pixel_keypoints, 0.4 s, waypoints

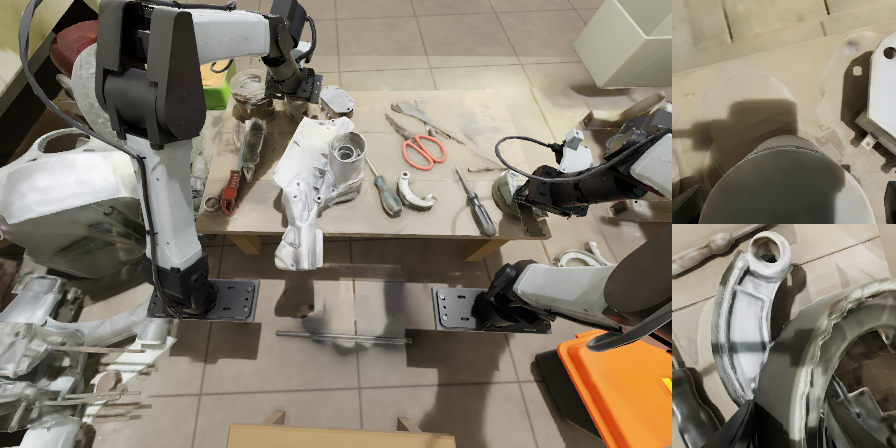R 395 -55 567, -7 4 100, 94 33 5, 34. L -94 -327 706, 11 -1 99, 98 18 -11, 87. Camera 551, -2 -43 -90

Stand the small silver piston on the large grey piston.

R742448506682461506691466503 L450276502476316505451310499
